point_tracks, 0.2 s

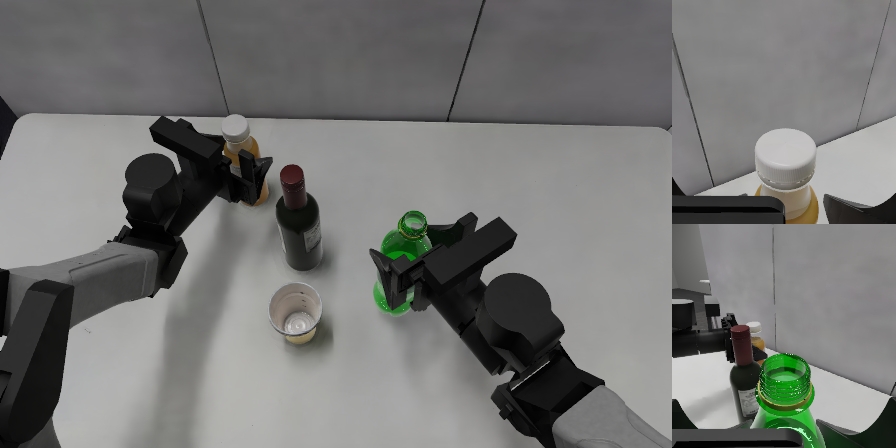R 75 26 670, -55 -68 48, 83 -49 25, 60. L -137 -108 833, 50 -71 49, 86 45 -24, 74. Camera 796, -1 -47 -89
0: (460.5, 319.2, 0.612)
1: (370.2, 261.1, 0.660)
2: (422.3, 228.7, 0.680)
10: (197.8, 208.3, 0.775)
11: (272.3, 166.5, 0.822)
12: (221.8, 141.0, 0.844)

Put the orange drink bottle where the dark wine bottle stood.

0: (460.5, 319.2, 0.612)
1: (371.5, 260.3, 0.661)
2: (421.0, 229.5, 0.679)
10: (199.4, 206.3, 0.777)
11: (263.9, 159.8, 0.829)
12: (231.8, 144.1, 0.843)
